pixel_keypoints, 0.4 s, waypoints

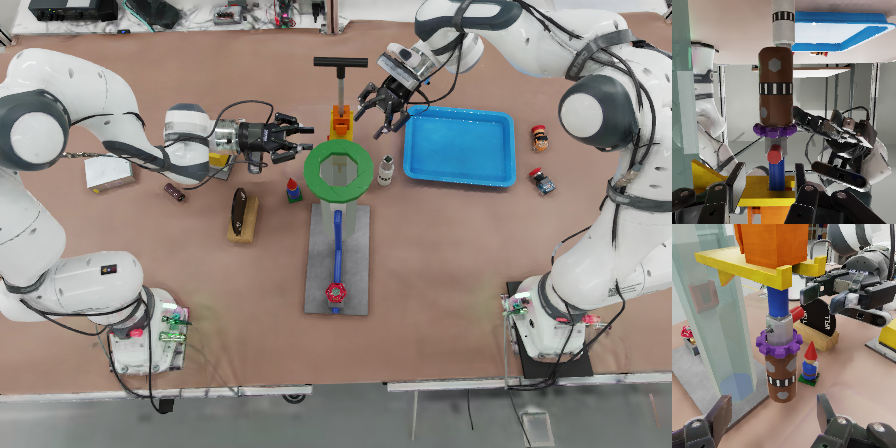R 77 -252 1082, -65 72 24, -67 -69 27, 70. L -67 -217 1035, 100 2 -2, 3 -93 36, 41. Camera 1120, -2 -37 -93

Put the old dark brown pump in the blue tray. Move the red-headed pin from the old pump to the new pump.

R559301504541372501515338504 L426370500474359499473385501
